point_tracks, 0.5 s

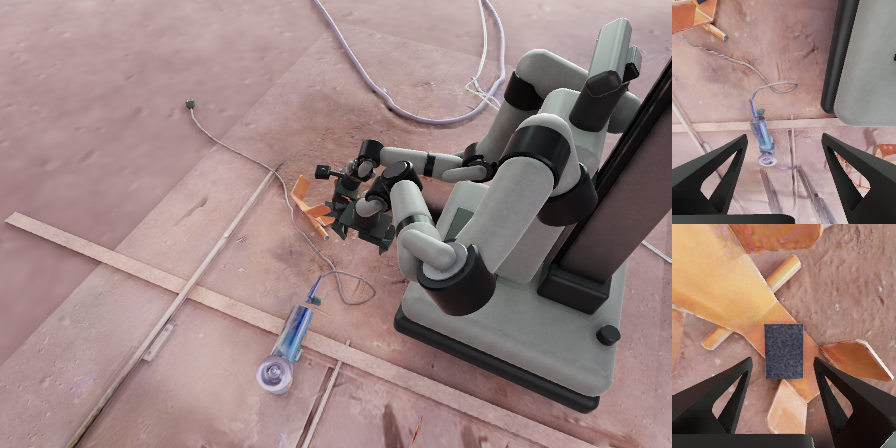R 8 -75 1437, -36 53 77, 18 -77 61, 74. L 63 44 1057, -2 60 80, 90 36 -25, 89. Camera 1145, 0 -62 -79
0: (353.6, 177.2, 1.345)
1: (335.9, 211.6, 1.409)
2: (341.2, 189.5, 1.466)
10: (366.9, 210.4, 0.961)
11: (384.9, 251.9, 1.043)
12: (341.8, 234.2, 1.070)

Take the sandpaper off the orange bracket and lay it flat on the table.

0: (352.7, 180.0, 1.355)
1: (335.3, 214.1, 1.418)
2: (340.5, 191.8, 1.476)
10: (366.9, 209.2, 0.962)
11: (384.9, 250.9, 1.043)
12: (341.8, 233.2, 1.071)
